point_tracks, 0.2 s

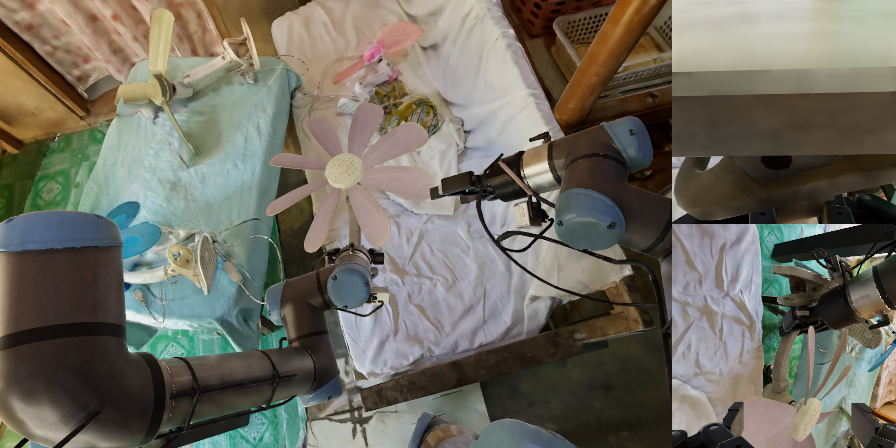R 215 -53 783, -60 18 78, -80 -5 -60, 88. L 46 65 990, 7 -14 99, -100 -1 7, 32. Camera 1027, -6 -38 -92
0: (503.0, 180.6, 0.690)
1: (462.8, 199.4, 0.816)
2: (428.0, 194.2, 0.751)
10: (353.5, 261.9, 0.871)
11: (344.3, 250.2, 0.991)
12: (365.5, 250.6, 0.988)

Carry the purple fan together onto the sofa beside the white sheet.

0: (448.9, 191.7, 0.780)
1: (411.4, 214.6, 0.894)
2: (383.0, 206.5, 0.815)
10: (353.5, 261.8, 0.871)
11: (350.8, 250.3, 0.991)
12: (358.9, 250.4, 0.989)
